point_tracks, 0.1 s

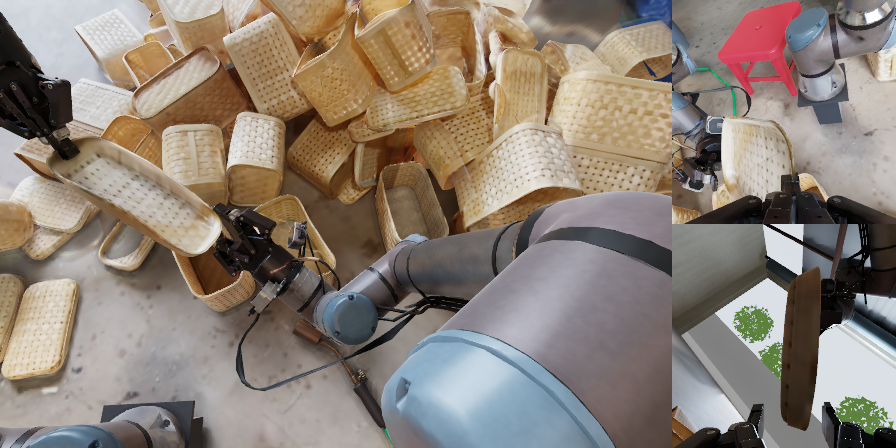R -214 -8 640, -77 -64 -8, 59 -65 -48, 50. L -387 -106 522, 36 81 45, -93 27 25, 1. Camera 956, 2 -42 -91
0: (267.7, 262.0, 0.650)
1: (206.1, 232.0, 0.657)
2: (223.0, 205.9, 0.623)
10: (0.9, 65.6, 0.467)
11: (60.8, 152.5, 0.524)
12: (71.6, 147.8, 0.519)

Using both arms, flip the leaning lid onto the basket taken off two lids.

0: (266.0, 260.6, 0.650)
1: (204.5, 230.5, 0.657)
2: (221.2, 204.5, 0.624)
10: (0.7, 65.6, 0.467)
11: (60.9, 152.5, 0.524)
12: (71.4, 147.9, 0.519)
